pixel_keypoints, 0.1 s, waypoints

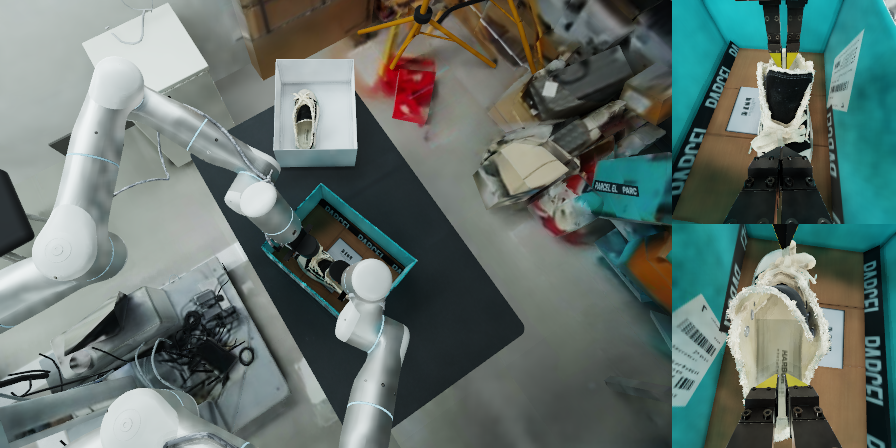R 40 195 1233, -13 17 98, 57 -79 22, 5. L -91 97 1233, 28 43 86, -57 79 -22, 0. Camera 1309, 0 -26 -96

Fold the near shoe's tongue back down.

R518588518511592517514587516 L459521495470547495474540496
